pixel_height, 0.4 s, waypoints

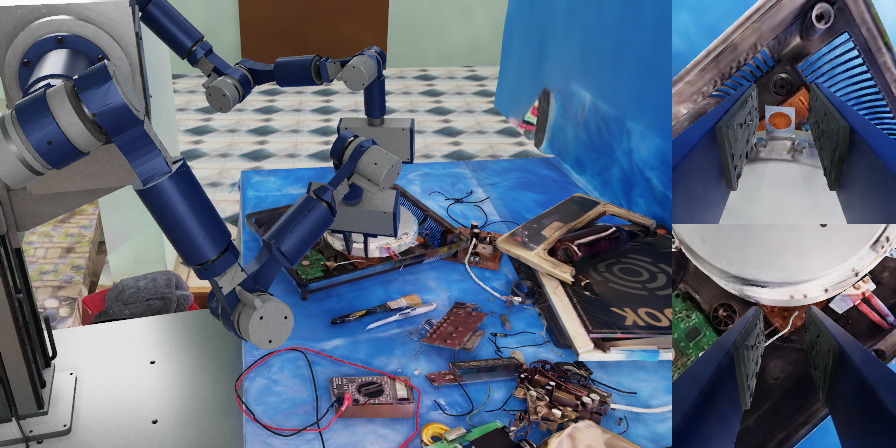R 48 645 1086, 10 86 50, 98 0 -20, 24. L 100 651 1325, 9 99 11, 98 -6 -19, 30. Camera 704, 0 48 88, 100 -1 0

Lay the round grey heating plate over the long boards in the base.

R358224117500500499519 L379169110500500500515
